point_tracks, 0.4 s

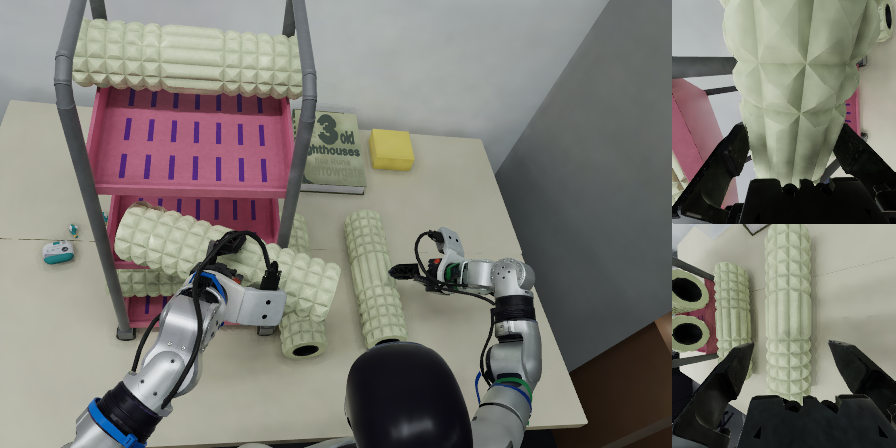R 139 103 1062, -64 9 77, 75 28 59, 81. L -143 53 756, 8 -31 95, -29 90 32, 74. Camera 989, 19 -58 -79
0: (458.5, 276.5, 0.970)
1: (390.0, 271.5, 1.032)
2: (425.5, 283.1, 1.092)
10: (204.9, 301.4, 0.643)
11: (224.1, 291.8, 0.772)
12: (239.9, 231.6, 0.741)

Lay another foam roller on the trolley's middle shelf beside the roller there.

0: (458.5, 277.0, 0.970)
1: (390.0, 272.1, 1.032)
2: (425.7, 283.8, 1.092)
10: (176.1, 280.8, 0.656)
11: (217.3, 261.1, 0.776)
12: (227.8, 228.9, 0.754)
